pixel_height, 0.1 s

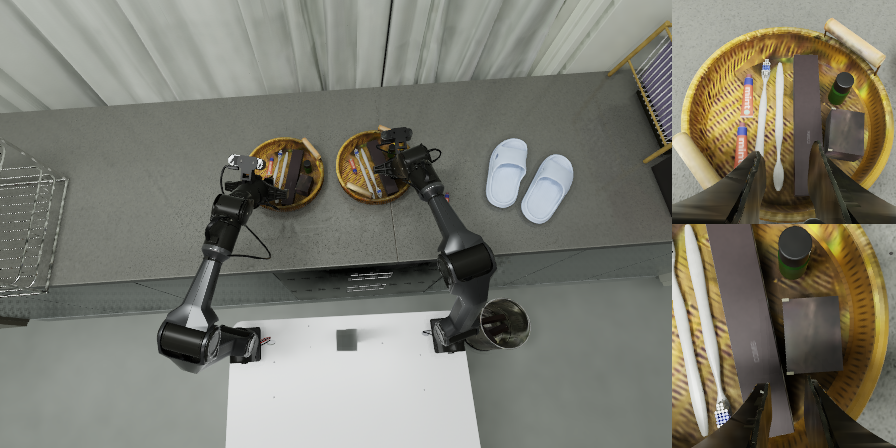R 142 927 491, -5 92 39, 99 1 12, 16. L -210 841 418, 12 72 68, 98 0 -17, 21. Camera 1017, -3 94 33, 100 3 0

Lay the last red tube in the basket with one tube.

R408172086499508500501 L266181176500500500499
